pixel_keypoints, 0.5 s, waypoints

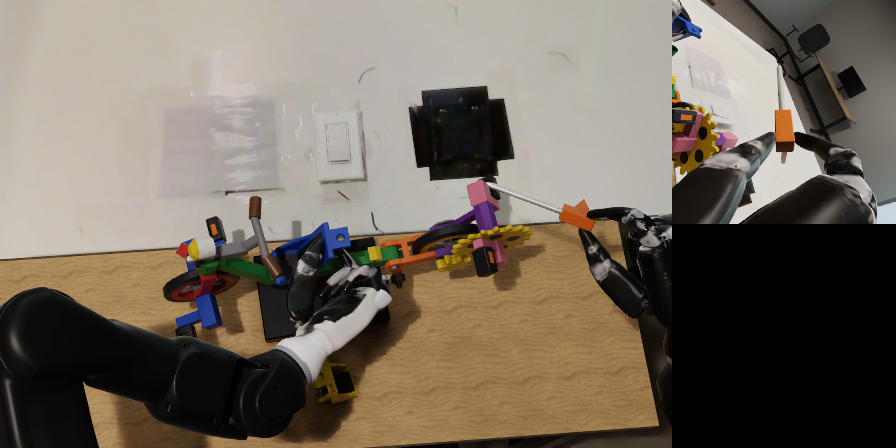R 253 -1 847, -75 -55 37, 29 -78 -56, 13, tips 14 92 167, 13 125 187, 6 91 124, -8 97 116, -31 110 118. L -13 21 972, -16 -93 34, 86 3 50, 7, tips -11 103 161, -12 138 167, -3 110 116, 11 112 111, 35 114 109. Camera 1118, 0 -35 -94

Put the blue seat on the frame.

R852600500743510496752486505t500500500i500500500 L506678493496529495481528499t500500500i500500500
